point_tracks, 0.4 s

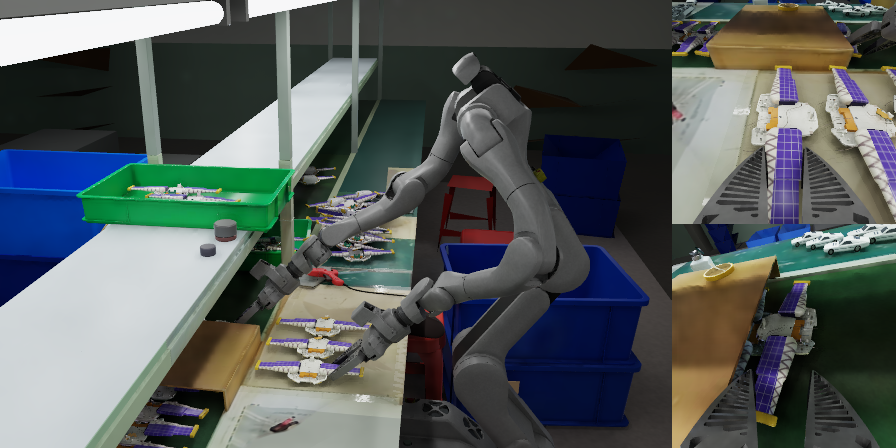R -305 309 2048, -72 69 11, 4 -12 99, 74. L 0 392 1799, -70 63 34, 14 -34 93, 47. Camera 1013, 0 -94 -34
0: (264.2, 298.5, 2.034)
1: (233.5, 329.0, 2.001)
2: (239.4, 320.8, 2.095)
10: (367.9, 344.4, 1.758)
11: (337.6, 362.9, 1.830)
12: (334.1, 376.5, 1.767)

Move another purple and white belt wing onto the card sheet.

0: (263.8, 298.5, 2.033)
1: (233.1, 329.1, 1.998)
2: (238.9, 320.9, 2.092)
10: (367.8, 344.5, 1.759)
11: (336.3, 367.2, 1.810)
12: (335.1, 372.1, 1.788)
